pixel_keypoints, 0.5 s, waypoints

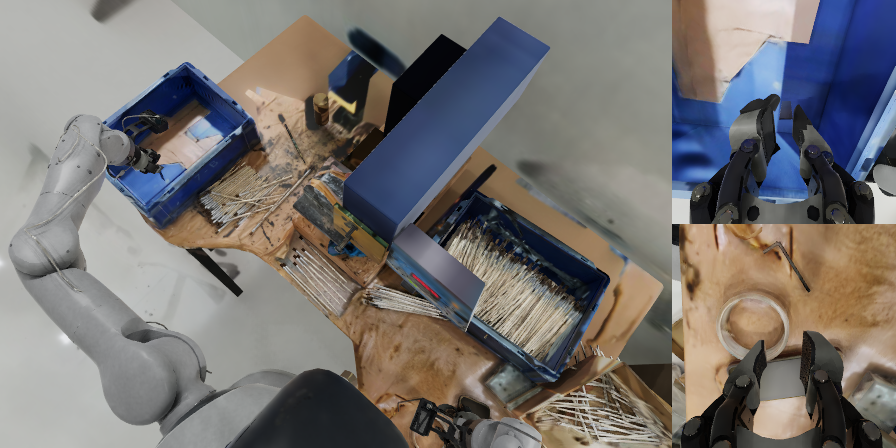R 243 451 1037, -31 18 93, 44 -85 31, 32. L -481 -154 1217, 16 11 98, 82 54 -20, 11. Camera 1205, 0 -34 -94

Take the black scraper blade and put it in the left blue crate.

R636814500600812499610775501 L298404522325425521320419519
